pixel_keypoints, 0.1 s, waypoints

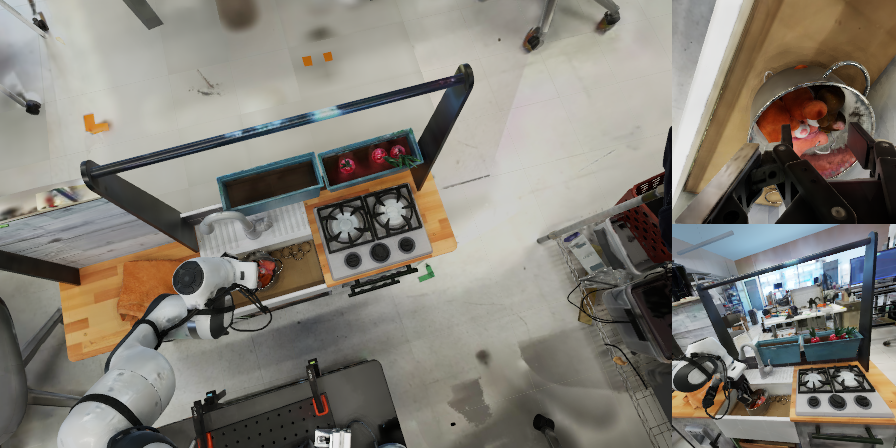R -248 142 1144, 16 9 98, -69 -70 18, 52. Camera 1232, 0 -24 -97

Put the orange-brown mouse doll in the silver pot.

R398575499422585500408562499
